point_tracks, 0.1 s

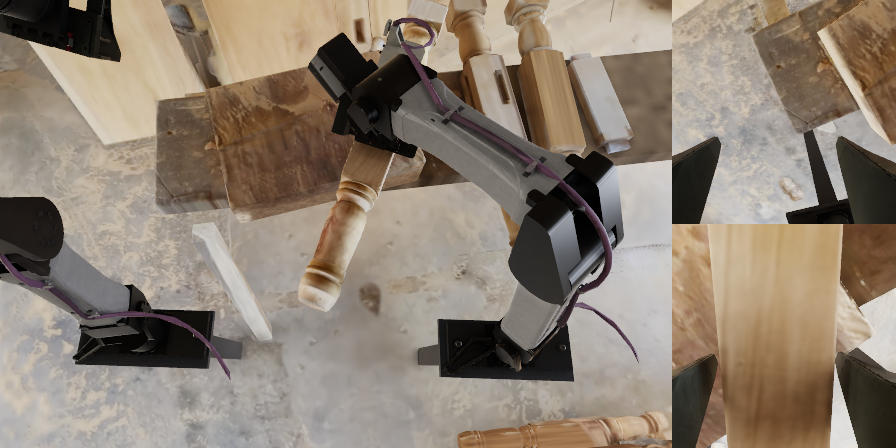R 73 -153 754, 21 -24 95, 93 33 -12, 87. L -342 -248 606, 16 -22 96, 95 29 -9, 87. Camera 815, 1 -30 -95
0: (369.1, 137.6, 0.641)
1: (349.3, 123.7, 0.761)
2: (409.1, 143.3, 0.748)
10: (7.7, 22.3, 0.490)
11: (120.2, 51.7, 0.601)
12: (49.4, 31.7, 0.611)

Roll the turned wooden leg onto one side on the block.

0: (369.7, 136.8, 0.639)
1: (349.7, 122.4, 0.759)
2: (409.5, 142.5, 0.747)
10: (7.8, 22.3, 0.490)
11: (120.3, 51.7, 0.601)
12: (49.7, 31.7, 0.611)
